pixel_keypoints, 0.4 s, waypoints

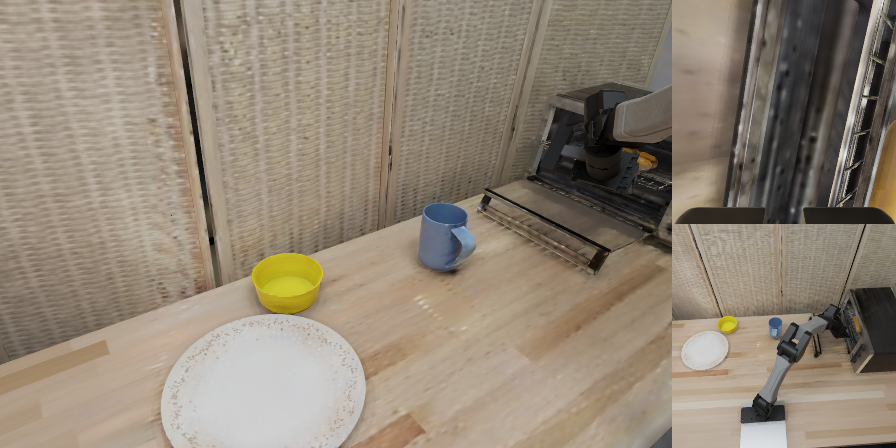R 576 -67 904, 49 29 82, 45 -89 4, 0. Camera 497, 2 -85 -52

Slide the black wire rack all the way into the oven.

R803406515796449514800436514
